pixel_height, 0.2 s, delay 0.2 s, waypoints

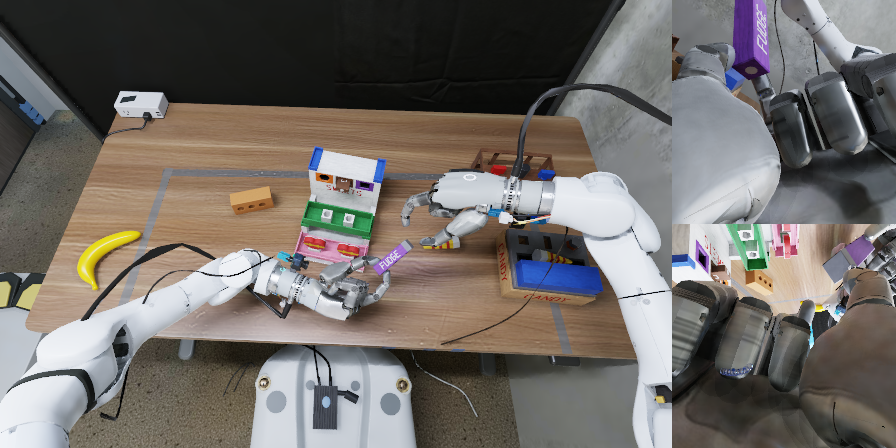R 153 593 295, -42 89 -18, 62 14 -77, 34, tips -64 -142 230, -61 -186 231, -28 -145 132, -7 -147 129, 13 -153 122. L 95 674 256, 75 -44 50, 55 -2 -84, 19, tips -64 153 216, -66 182 218, -33 152 123, -12 153 120, 8 159 113. Camera 848, 0 89 46, 100 0 0

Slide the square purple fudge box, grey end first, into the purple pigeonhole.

R398199255492533511512t499502500i499497500 L381268173500500501487t500500500
